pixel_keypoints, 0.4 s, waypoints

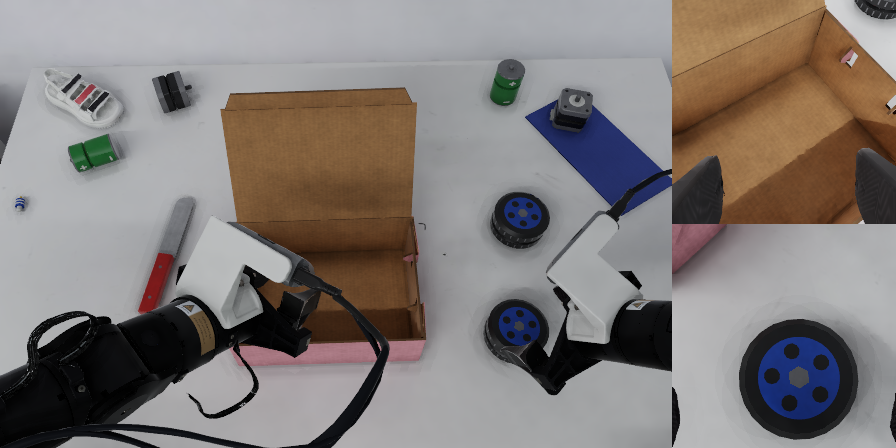R 219 108 642, -35 10 93, 71 -62 33, 87. L -52 65 605, 52 -18 83, 82 39 -43, 55. Camera 706, -2 -49 -87

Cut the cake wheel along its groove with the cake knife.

R789662517671707514733603516 L319659542429593537376560526
